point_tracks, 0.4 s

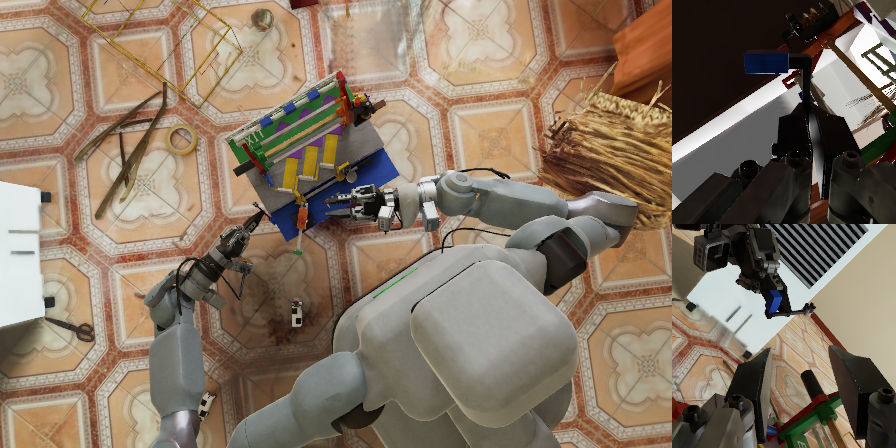R -15 -38 1034, -100 10 1, -7 -71 -70, 35. L -177 -24 1051, 68 -73 10, -43 -28 86, 4. Camera 1533, 0 -5 -100
0: (380.8, 202.8, 1.033)
1: (330.4, 216.3, 1.054)
2: (328.4, 198.9, 1.015)
10: (225.5, 251.1, 1.039)
11: (259.7, 212.5, 1.061)
12: (262.6, 215.1, 1.041)

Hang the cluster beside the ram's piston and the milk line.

0: (380.8, 202.8, 1.033)
1: (330.3, 216.1, 1.053)
2: (328.4, 199.0, 1.016)
10: (228.9, 244.5, 1.026)
11: (266.4, 208.5, 1.051)
12: (269.3, 211.2, 1.034)
